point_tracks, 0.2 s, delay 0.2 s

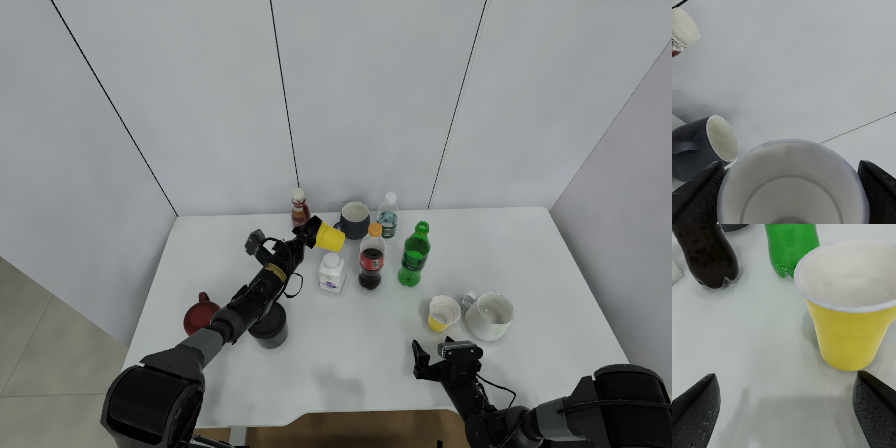R 220 275 787, -20 -39 90, 98 -3 21, 75. L -62 14 788, 47 -65 60, 41 -44 -80, 73. Camera 844, -2 -63 -78
0: (460.6, 387.6, 0.679)
1: (413.2, 346.9, 0.777)
2: (451.7, 342.7, 0.797)
10: (279.0, 268.3, 0.716)
11: (316.1, 220.7, 0.751)
12: (302.1, 238.3, 0.825)

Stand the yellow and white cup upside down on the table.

0: (449.2, 378.3, 0.673)
1: (393.6, 341.4, 0.746)
2: (427.2, 333.9, 0.792)
10: (286.4, 284.0, 0.693)
11: (319.0, 230.2, 0.723)
12: (314.5, 251.5, 0.797)
